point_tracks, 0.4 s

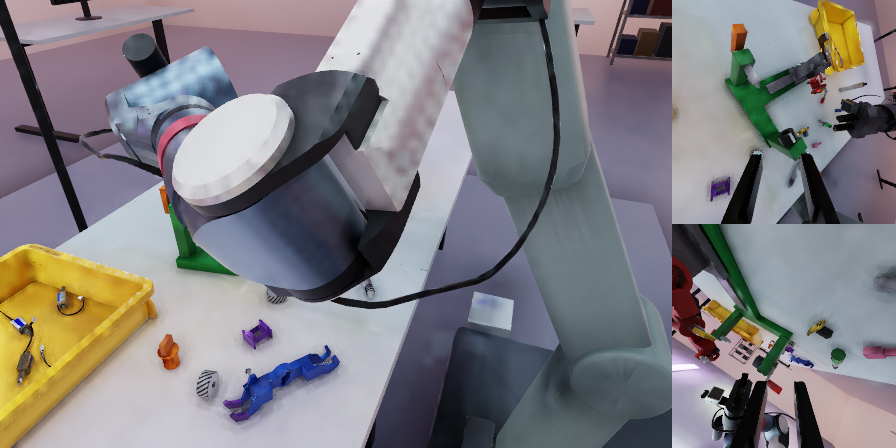R -10 -93 915, -50 82 -28, 84 54 10, 25. L -166 -50 704, 3 32 95, 61 -75 24, 38. Camera 538, -1 -84 -54
0: (359.4, 133.7, 0.948)
1: (322.1, 172.8, 0.912)
2: (340.3, 184.7, 0.917)
10: (207.5, 156.9, 0.590)
11: (242.4, 179.0, 0.711)
12: (218.0, 205.9, 0.697)

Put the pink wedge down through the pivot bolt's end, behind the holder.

0: (361.2, 130.9, 0.931)
1: (330.7, 179.9, 0.915)
2: (354.4, 188.1, 0.913)
10: (205.1, 166.1, 0.553)
11: (235.0, 185.9, 0.675)
12: (218.0, 219.0, 0.658)
